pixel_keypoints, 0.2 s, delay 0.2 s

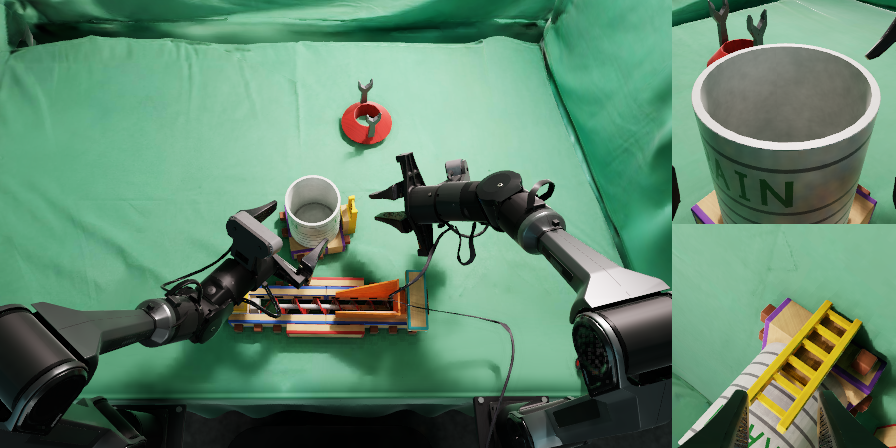R 75 -31 823, -69 0 72, 24 94 24, 30. L -64 5 804, 59 -59 55, 79 57 -24, 99. Camera 851, 1 -38 -92

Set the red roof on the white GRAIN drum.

R590456542543432557557458565 L408578497490540496430473497
